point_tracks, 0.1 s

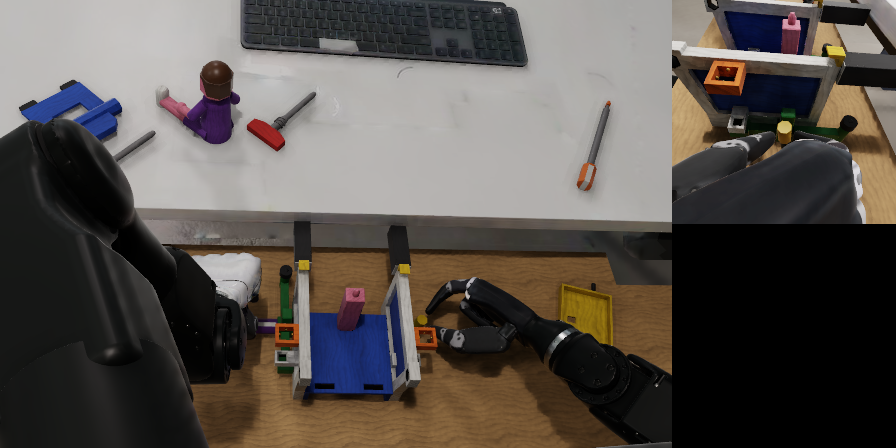R 115 119 909, -93 22 29, -4 -86 51, 17, tips -22 95 165, -23 135 174, -27 102 120, -46 104 116, -64 103 111. L -96 101 871, 16 51 85, -8 -85 52, 21, tips -5 93 164, -5 137 174, 7 99 121, 26 105 118, 44 109 116. Camera 713, 14 -57 -81
0: (528.0, 301.9, 0.874)
1: (431.3, 334.6, 0.899)
2: (428.0, 306.9, 0.918)
3: (-0.022, 0.095, 0.165)
4: (-0.023, 0.135, 0.174)
5: (-0.027, 0.102, 0.120)
6: (-0.046, 0.104, 0.116)
7: (-0.064, 0.103, 0.111)
10: (225.0, 262.8, 0.770)
11: (253.8, 294.3, 0.882)
12: (254.5, 326.0, 0.861)
13: (-0.005, 0.093, 0.164)
14: (-0.005, 0.137, 0.174)
15: (0.007, 0.099, 0.121)
16: (0.026, 0.105, 0.118)
17: (0.044, 0.109, 0.116)

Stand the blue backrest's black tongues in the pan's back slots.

0: (539.1, 300.4, 0.872)
1: (442.0, 335.6, 0.895)
2: (438.0, 303.1, 0.917)
10: (226.0, 260.5, 0.770)
11: (254.5, 290.9, 0.883)
12: (255.3, 326.1, 0.859)
14: (-0.005, 0.136, 0.174)
15: (0.007, 0.099, 0.122)
